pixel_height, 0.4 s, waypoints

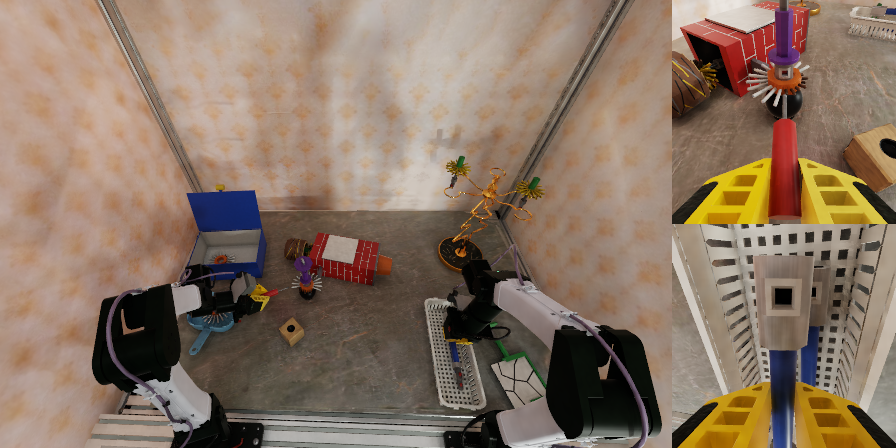R 298 758 305, -21 98 -6, 97 20 -13, 14. L -214 739 420, 85 38 36, 39 0 -92, 15. Camera 823, -1 72 69, 100 1 0

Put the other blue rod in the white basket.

R447336044510498502486 L265296085500501500485
